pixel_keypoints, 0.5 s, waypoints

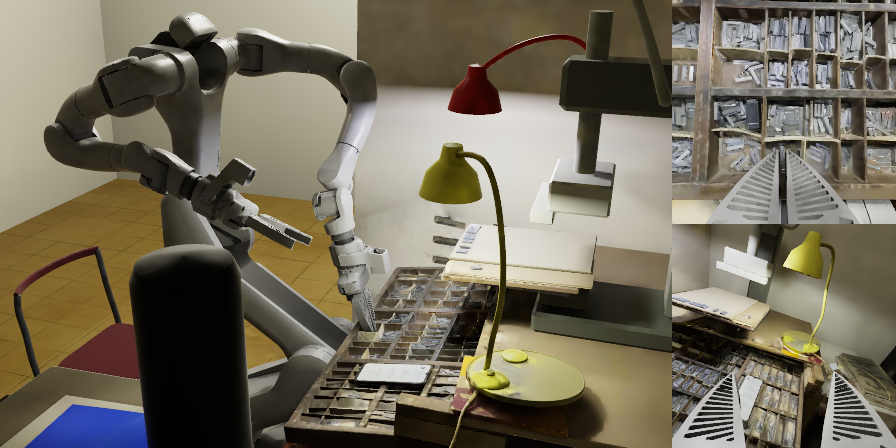R -77 35 1637, 88 45 -18, -22 3 -98, 119. L 86 262 2001, 27 93 25, -34 34 -88, 6. Camera 914, 0 -94 -34

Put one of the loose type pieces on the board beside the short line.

R413487500471523498453528502 L521593503533662504535657500
